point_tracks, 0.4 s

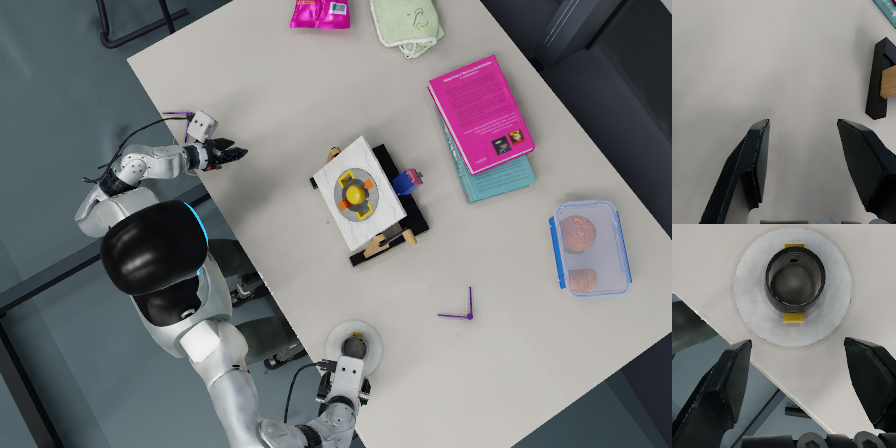R 22 302 1130, 13 -27 95, 97 25 -6, 62. L -216 -166 1242, 71 -26 65, 69 45 -57, 46. Camera 1229, 0 -24 -97
0: (340.0, 412.2, 1.016)
1: (327.3, 371.2, 1.133)
2: (367.2, 381.9, 1.128)
10: (188.1, 157.9, 1.164)
11: (245.6, 153.7, 1.223)
12: (227.9, 142.5, 1.261)

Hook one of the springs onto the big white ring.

0: (340.1, 412.2, 1.016)
1: (327.3, 371.2, 1.133)
2: (367.3, 381.9, 1.128)
10: (170.2, 154.1, 1.166)
11: (223.1, 144.0, 1.243)
12: (201.2, 136.7, 1.273)
